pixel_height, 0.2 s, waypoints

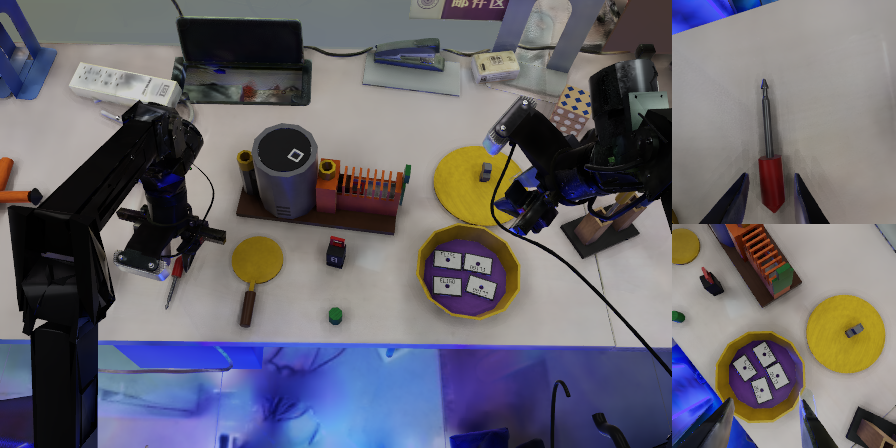R 225 609 373, -39 87 32, 64 0 77, 42. L -237 818 370, -5 92 -38, -96 6 28, 33. Camera 840, 1 88 47, 100 -1 0

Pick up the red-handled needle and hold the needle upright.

R512193231500500500501 L178265018496500501501
